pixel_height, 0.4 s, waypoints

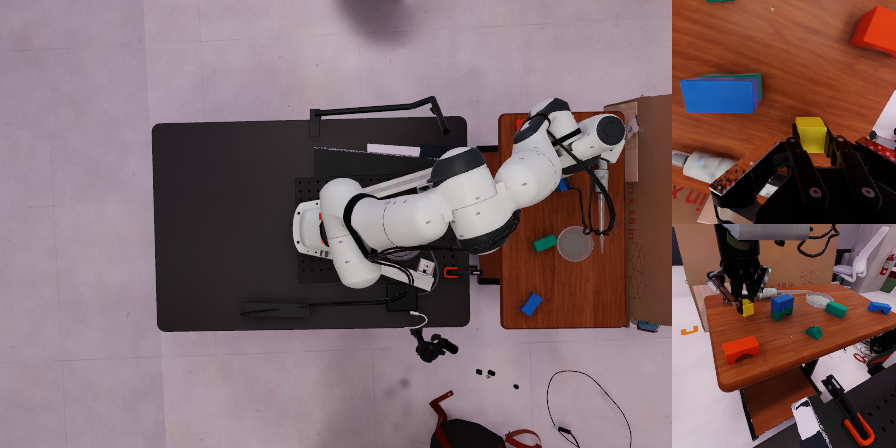R 576 1983 159, 0 100 0, -33 0 94, 29. Camera 2018, -3 100 -3, 100 3 0

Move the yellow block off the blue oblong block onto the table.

R567144020500500500472
